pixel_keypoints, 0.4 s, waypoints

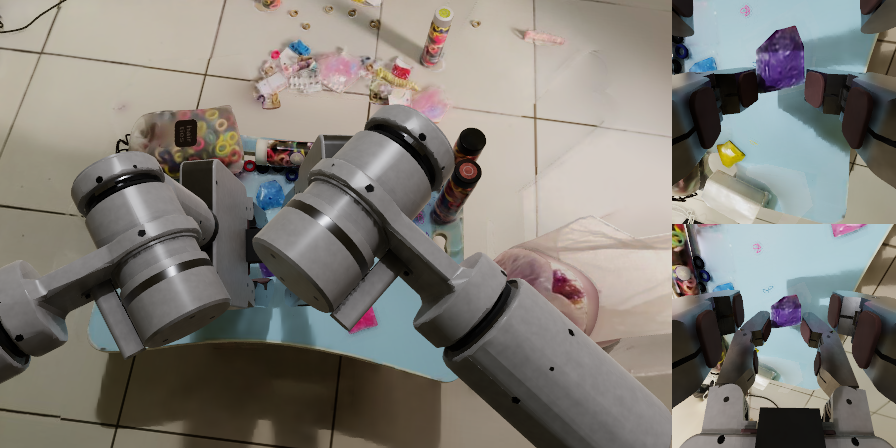R -58 43 796, -24 21 95, 3 98 -21, 101. L -112 61 849, 11 19 98, 2 98 -19, 50. Base. Camera 884, 5 -37 -93

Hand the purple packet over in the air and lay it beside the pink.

R475525510460490508460607510 L405543500427592501427528499 B500500500
